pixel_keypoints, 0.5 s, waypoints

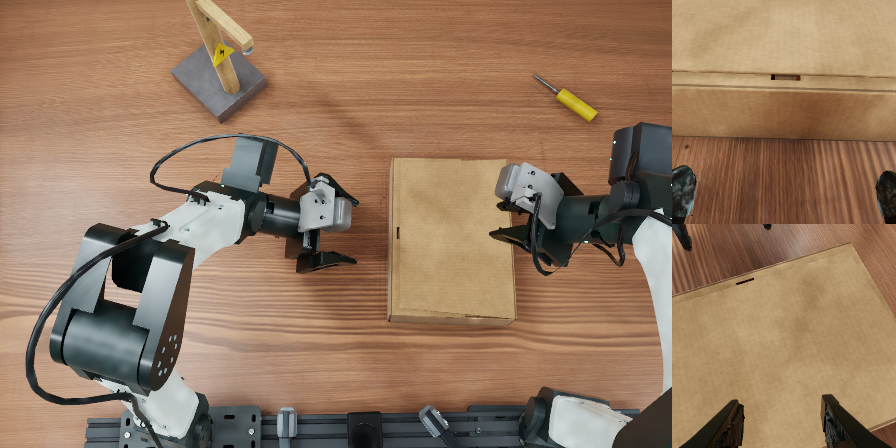R 224 -4 772, -63 1 78, 35 -89 29, 40. L 20 11 863, 88 20 43, -5 94 -33, 81. Camera 890, -5 -32 -95

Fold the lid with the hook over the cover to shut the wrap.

done
